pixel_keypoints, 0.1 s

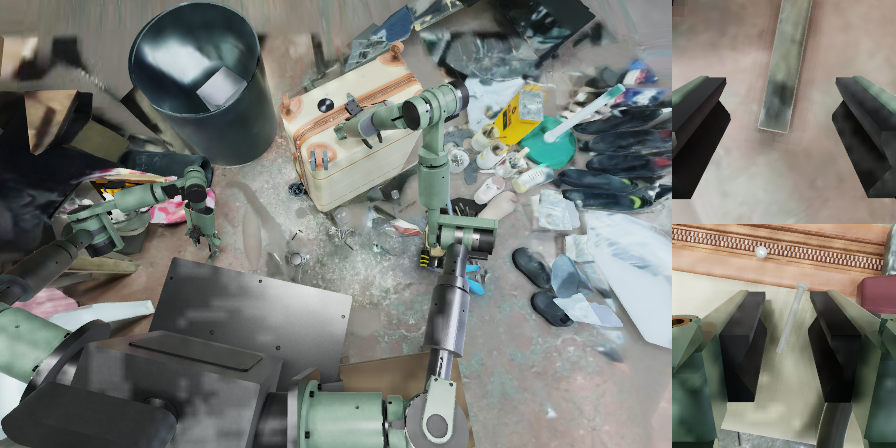R 25 -261 866, -34 -22 92, 78 -61 14, 20. L -479 80 1199, -19 68 71, -94 -34 7, 49. Camera 1311, 1 -23 -97

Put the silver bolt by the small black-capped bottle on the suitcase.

R528348500502360499516345501 L367500500360527500379539500
